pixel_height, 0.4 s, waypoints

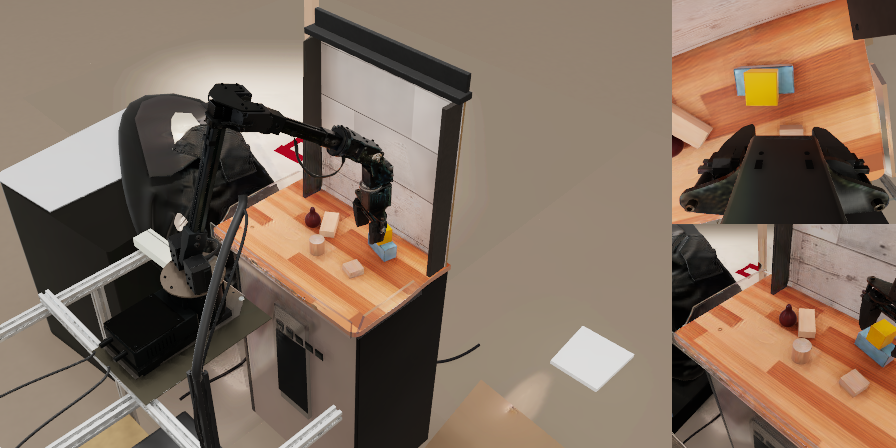R 58 891 1080, 1 100 1, 44 1 -90, 50. Camera 975, 0 63 78, 100 0 0

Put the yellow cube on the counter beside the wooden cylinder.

R378218089500500501501
